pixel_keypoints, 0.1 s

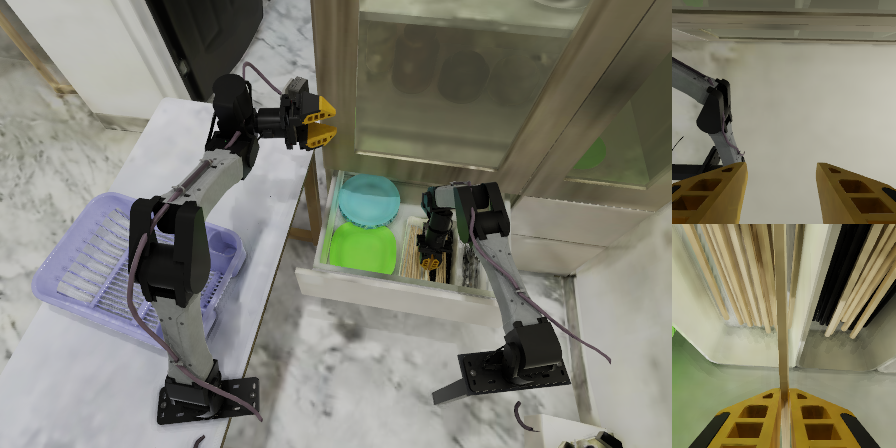R 282 129 1209, -11 86 49, 99 15 -5, 3. L -12 -195 751, 100 -2 -2, -3 -50 -87, 42. Camera 860, -2 -47 -88

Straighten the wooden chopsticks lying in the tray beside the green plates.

R601507484589557486594558486 L432350500493328497494367503
